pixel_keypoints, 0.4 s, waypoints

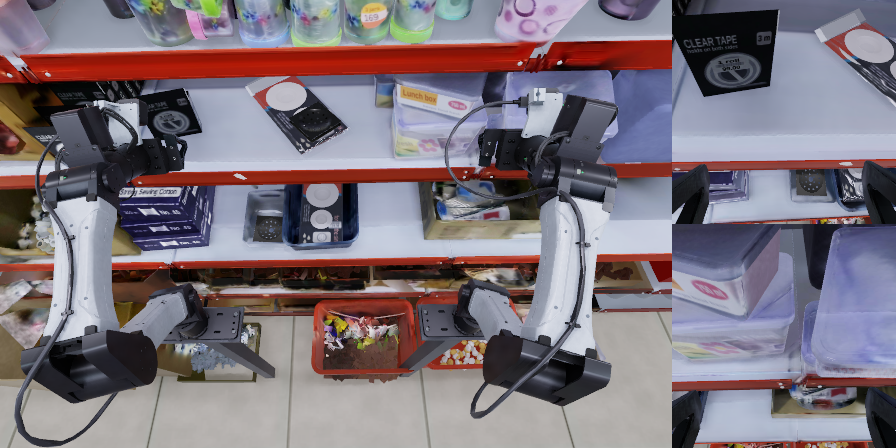R 329 -162 674, -1 -46 89, 100 -1 1, 98. L -356 -156 715, 7 -44 90, 99 -5 -10, 92. Camera 1024, -2 -49 -87

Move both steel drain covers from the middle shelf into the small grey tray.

L347392616395359572379379599
